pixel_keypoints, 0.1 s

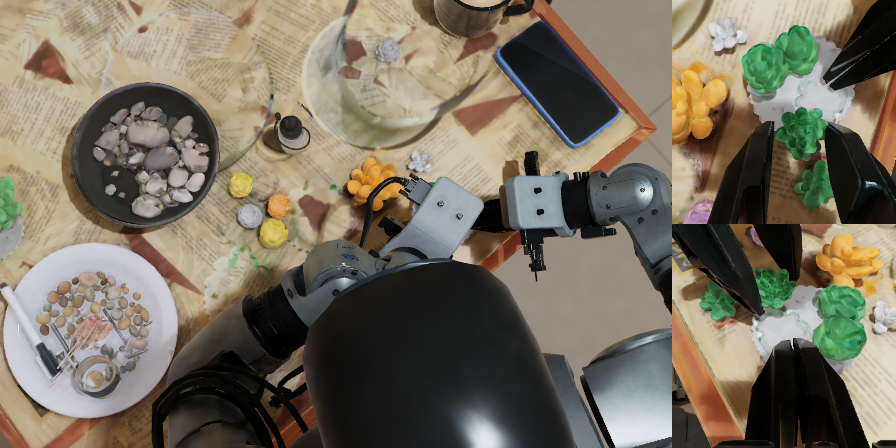R 138 -3 895, -86 15 49, -9 -99 14, 0. L 96 13 884, 30 -29 91, 82 56 -9, 28. Camera 913, 0 -15 -99

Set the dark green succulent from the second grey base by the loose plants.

R744475503633516505631488506 L566581491607535493577504492
